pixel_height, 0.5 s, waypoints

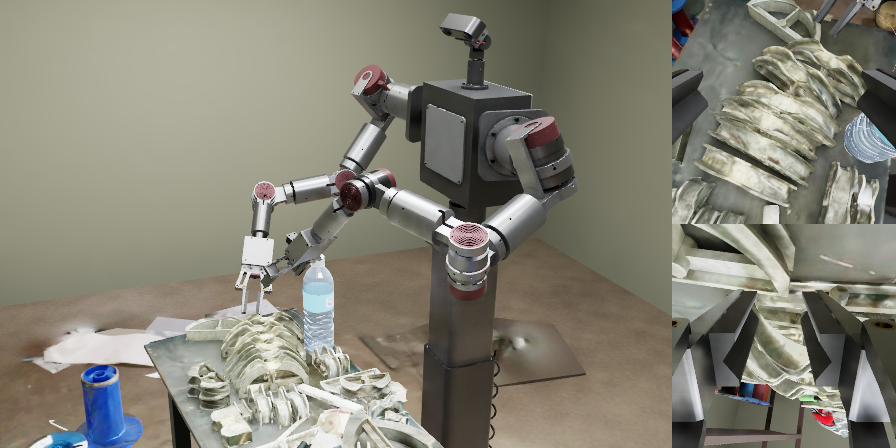R -225 897 1797, -6 71 -70, 99 15 7, 25. L -130 713 1584, -48 73 48, 71 0 70, 81. Camera 966, 0 34 94, 100 0 0

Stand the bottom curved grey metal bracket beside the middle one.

R223306080535522523501 L280279253500500500502
